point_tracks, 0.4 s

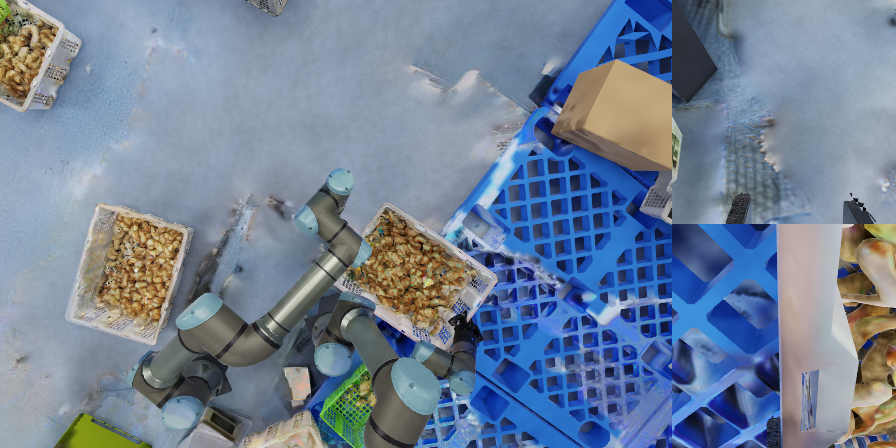R 465 325 1509, 30 -48 82, -82 -58 -3, 16. L -41 -3 1421, -18 36 92, -81 -58 7, 48. Camera 1749, 1 13 -99
0: (465.1, 339.1, 1.410)
1: (471.0, 318.3, 1.510)
2: (462.9, 312.5, 1.509)
10: (329.8, 209.3, 1.311)
11: (315.6, 217.3, 1.423)
12: (332.1, 229.1, 1.419)

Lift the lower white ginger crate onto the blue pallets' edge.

0: (467.7, 341.2, 1.410)
1: (471.8, 319.2, 1.509)
2: (467.3, 316.0, 1.509)
10: (322.7, 205.4, 1.305)
11: (309.1, 213.7, 1.417)
12: (325.5, 225.5, 1.413)
